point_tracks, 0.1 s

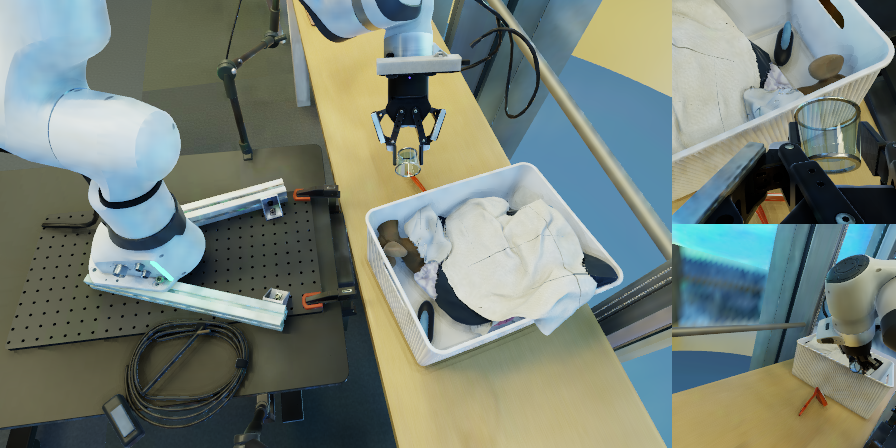R 139 -124 757, 3 98 21, -99 1 11, 46. Camera 788, 0 -52 -85
0: (408.0, 94.8, 0.731)
1: (424.8, 159.2, 0.753)
2: (390.5, 160.2, 0.760)

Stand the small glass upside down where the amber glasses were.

0: (421.4, 97.9, 0.675)
1: (423.7, 167.4, 0.709)
2: (409.7, 167.0, 0.713)
